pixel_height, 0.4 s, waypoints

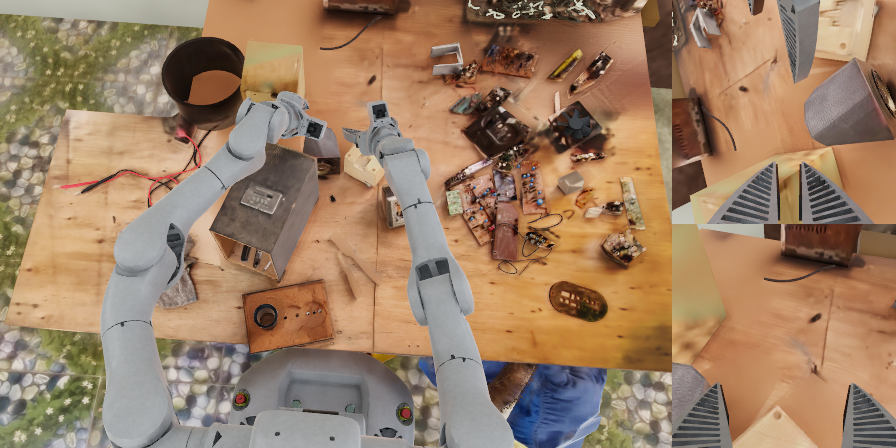R 96 1292 781, -13 73 67, 97 -3 22, 118. L -71 1217 772, 18 80 57, -32 59 -74, 20. Camera 1407, 1 93 36, 100 -1 0

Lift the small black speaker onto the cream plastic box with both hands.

R368126115500500500502 L306112171500501502502
